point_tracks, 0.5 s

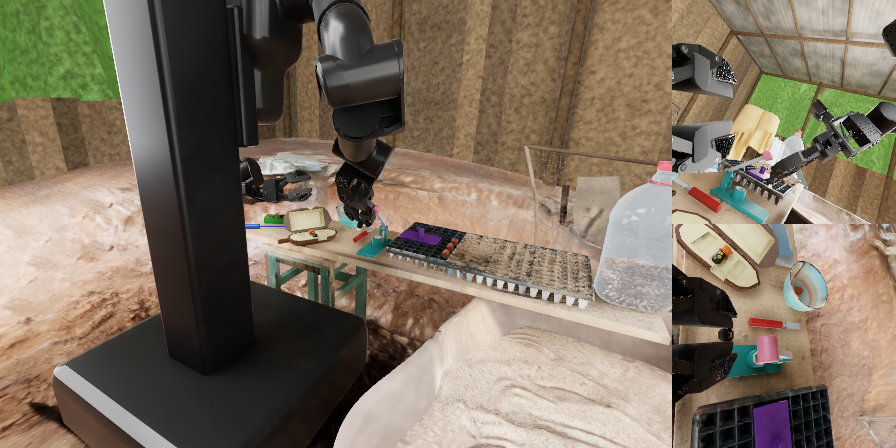R 76 -13 1074, 16 48 86, 85 37 -36, 16. L -94 -134 1192, 91 -15 -38, 12 99 -10, 29. Camera 447, 0 -95 -32
0: (356.8, 198.1, 0.971)
1: (355.8, 217.6, 1.081)
2: (366.4, 222.0, 1.067)
10: (277.4, 190.5, 1.238)
11: (308.7, 191.2, 1.190)
12: (307.1, 176.8, 1.195)

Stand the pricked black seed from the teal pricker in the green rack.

0: (359.4, 181.3, 0.974)
1: (347.5, 204.1, 1.076)
2: (352.6, 208.1, 1.071)
10: (277.4, 190.4, 1.239)
11: (308.7, 191.3, 1.191)
12: (307.2, 176.7, 1.196)
